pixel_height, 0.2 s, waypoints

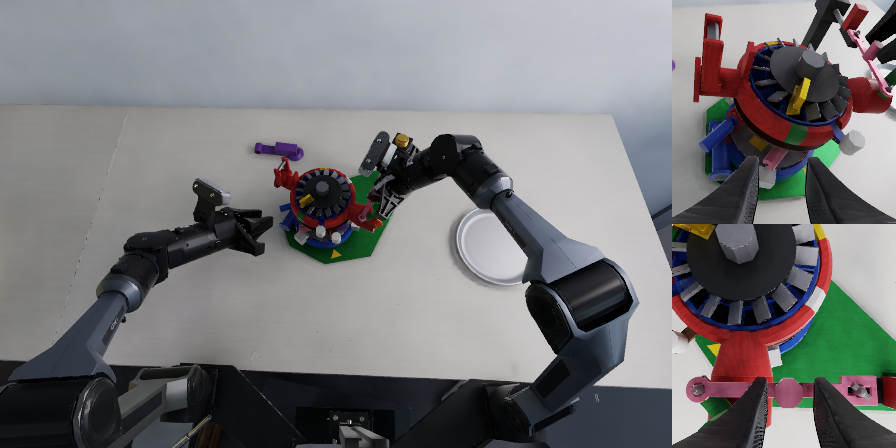R 80 684 391, -44 87 21, 44 0 90, 26. L -143 675 323, 65 54 54, 75 -30 -59, 26. Camera 871, 0 91 42, 100 0 0

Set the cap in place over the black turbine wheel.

R381190197499499499501 L261219196500500500501
